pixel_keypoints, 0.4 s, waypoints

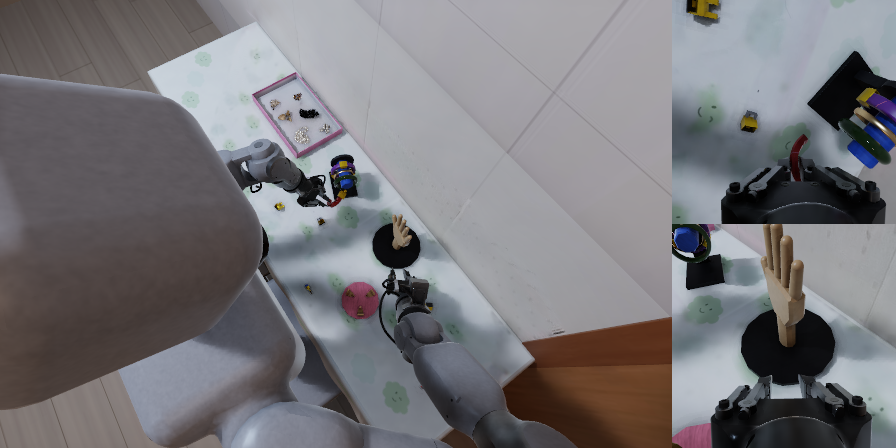R 180 135 1067, 0 -35 94, 100 8 3, 29. L -24 -60 1116, 49 30 82, 54 -84 -2, 9. Camera 1105, 0 -38 -93

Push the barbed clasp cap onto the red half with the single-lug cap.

R608656447590629460605631457 L470448500494466500491474500
